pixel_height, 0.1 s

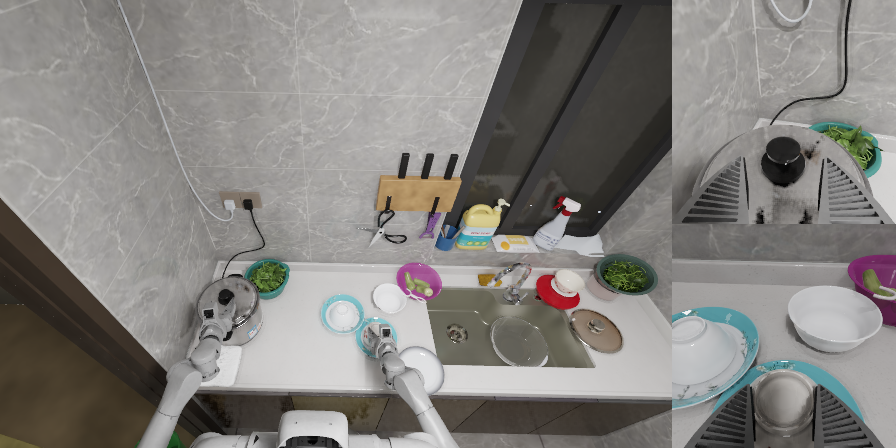R 202 1336 661, -4 64 77, 100 0 5, 60. L -427 1127 664, -17 47 87, 98 1 19, 73. Camera 1420, 1 71 70, 100 -2 0

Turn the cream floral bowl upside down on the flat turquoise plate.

R378331076499500500460 L222303294500500500501
